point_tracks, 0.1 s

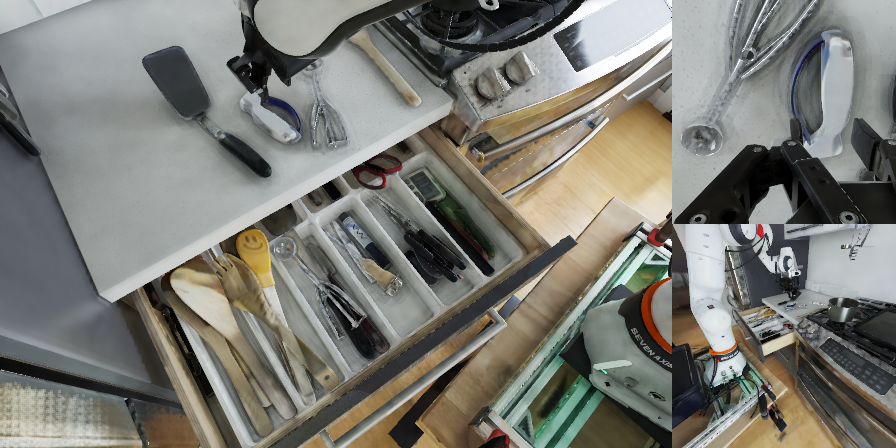R -98 -219 684, -9 35 93, -73 62 -31, 43. Camera 591, 0 -45 -89
0: (270.3, 27.4, 0.572)
1: (289.1, 76.1, 0.693)
2: (258.6, 96.6, 0.674)

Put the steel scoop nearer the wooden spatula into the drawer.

0: (290.1, 11.6, 0.589)
1: (309.9, 68.8, 0.705)
2: (278.2, 81.9, 0.691)
